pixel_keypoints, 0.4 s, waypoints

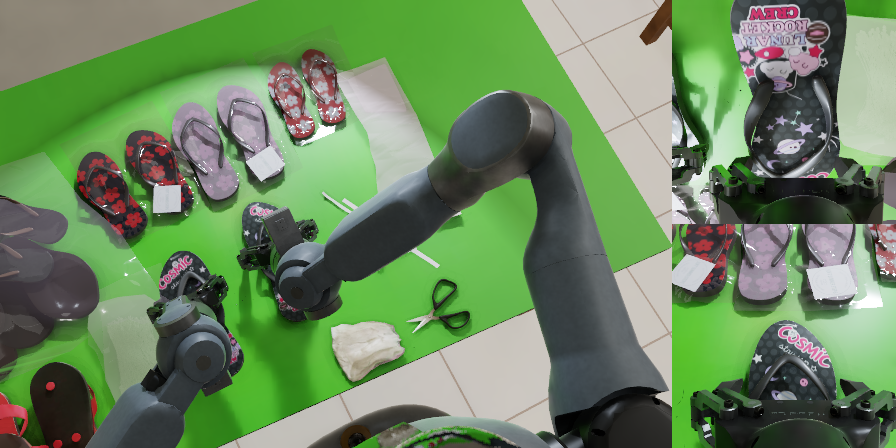R -120 22 1251, -28 -18 94, 88 -44 18, 103. L -253 110 1160, -24 -19 95, -90 42 -14, 86. Camera 1199, 0 -32 -95

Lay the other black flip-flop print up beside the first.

R457524423411532429470480430 L355629500334608502369583497
